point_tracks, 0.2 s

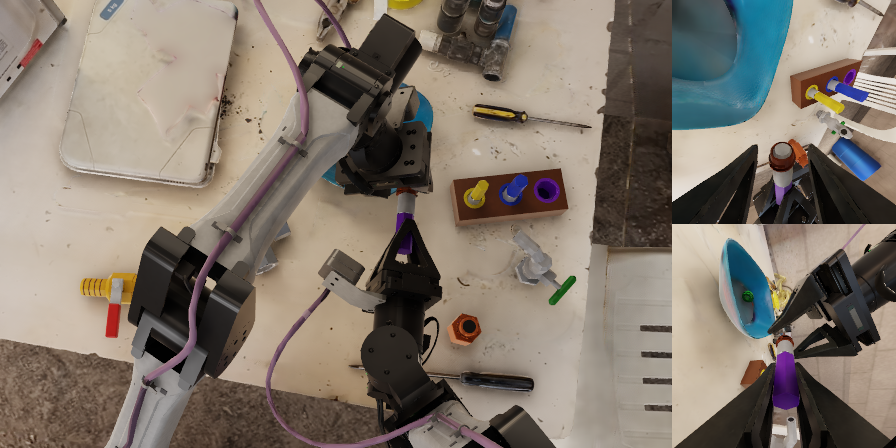R 82 12 894, 11 -91 39, 24 -36 -90, 19. L 84 -45 912, 42 40 81, 90 -8 -43, 49. Camera 990, 0 -24 -97
0: (398.0, 332.9, 0.847)
1: (400.5, 239.8, 0.912)
2: (411.1, 228.4, 0.877)
10: (366.9, 137.6, 0.814)
11: (433.3, 183.4, 0.897)
12: (379.2, 189.5, 0.926)

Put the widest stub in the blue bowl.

0: (398.2, 333.1, 0.848)
1: (403.1, 237.3, 0.903)
2: (408.6, 231.4, 0.885)
10: (368.4, 143.0, 0.818)
11: (433.6, 188.1, 0.902)
12: (380.7, 194.0, 0.930)
